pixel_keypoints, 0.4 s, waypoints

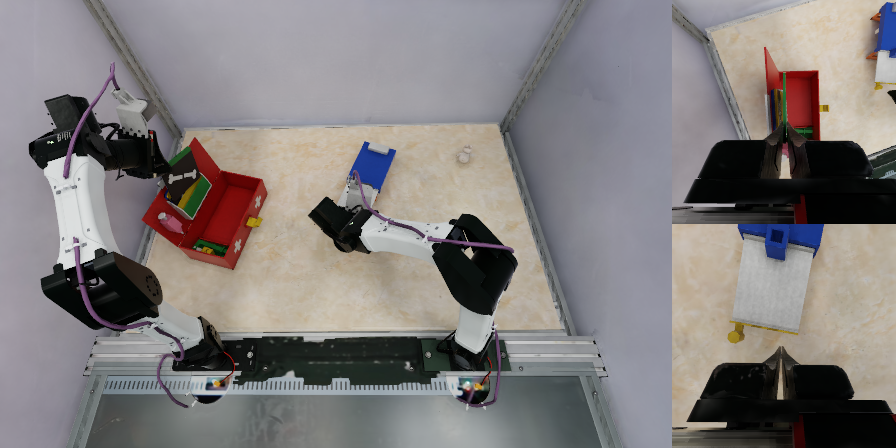R 52 14 909, 18 -29 94, 97 18 -13, 0. L -396 -134 766, 29 -26 92, 94 23 -24, 4. Camera 862, -3 -48 -88

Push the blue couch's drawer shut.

R520512542522491537528493537 L288422505336415505331413503
